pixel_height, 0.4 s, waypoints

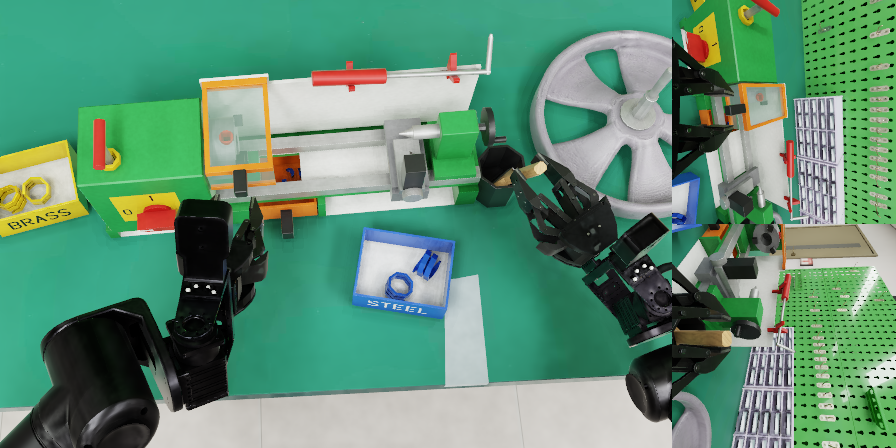R 248 959 425, -57 -5 82, 82 -1 57, 29. L -115 864 336, 6 47 88, 100 1 -7, 34. Camera 1089, 0 94 35, 100 0 0

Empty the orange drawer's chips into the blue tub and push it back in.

R564203141493497494503 L267249134508490499501
